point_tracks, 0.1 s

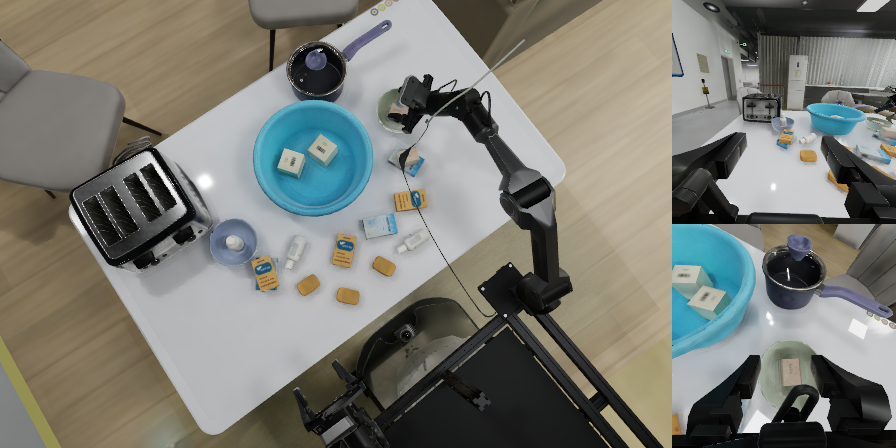R 166 -317 1193, -58 -18 80, 37 -93 6, 59. L -41 350 1011, -57 -81 13, 82 -56 10, 88. Camera 1258, 0 -16 -99
0: (432.6, 102.6, 1.098)
1: (393.2, 117.8, 1.191)
2: (404.1, 90.6, 1.195)
10: (348.5, 426.2, 0.996)
11: (337.2, 365.5, 1.017)
12: (297.7, 394.3, 1.005)

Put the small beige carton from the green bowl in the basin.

0: (436.5, 102.3, 1.123)
1: (397.3, 120.1, 1.213)
2: (406.6, 94.2, 1.223)
